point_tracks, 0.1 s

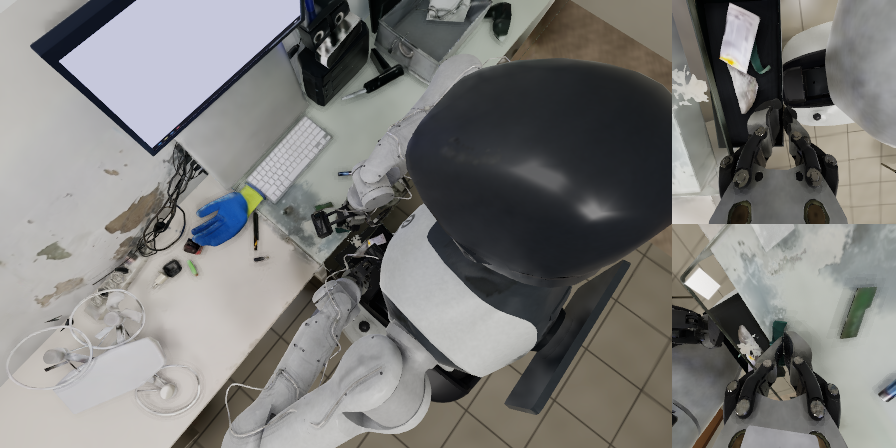R 26 5 982, -25 41 88, -34 -88 32, 0. L 89 142 998, 37 -21 91, 66 74 -10, 2. Camera 983, 0 -22 -98
0: (357.0, 207.3, 0.877)
1: (345.8, 228.6, 0.979)
2: (343.5, 222.7, 0.985)
10: (352.4, 285.4, 0.890)
11: (367.5, 273.3, 0.997)
12: (362.7, 267.9, 1.000)

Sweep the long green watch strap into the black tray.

0: (357.5, 211.7, 0.875)
1: (348.9, 234.8, 0.975)
2: (346.0, 229.2, 0.982)
10: (355.6, 283.4, 0.890)
11: (370.5, 271.2, 0.997)
12: (366.1, 266.3, 1.000)
